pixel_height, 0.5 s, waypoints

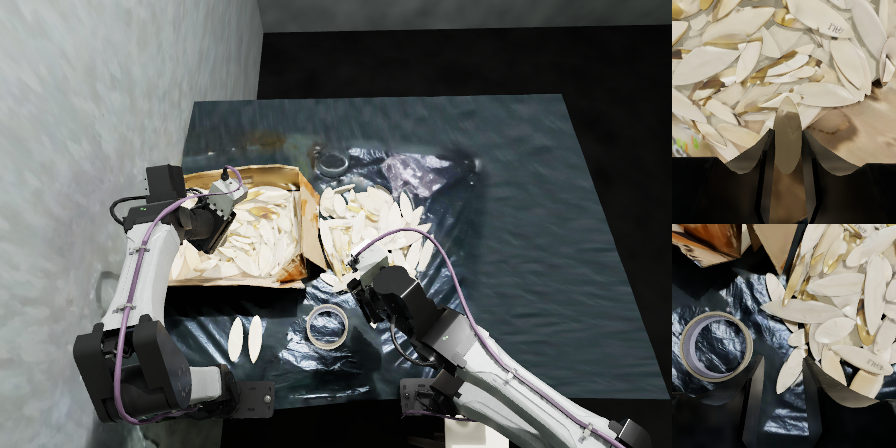R 45 779 241, -50 61 62, 78 0 63, 32. L -266 783 364, 28 86 43, 76 7 -64, 21. Camera 918, -1 89 45, 100 1 0

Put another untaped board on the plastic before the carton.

R363291139500500500501 L198319137497440494479
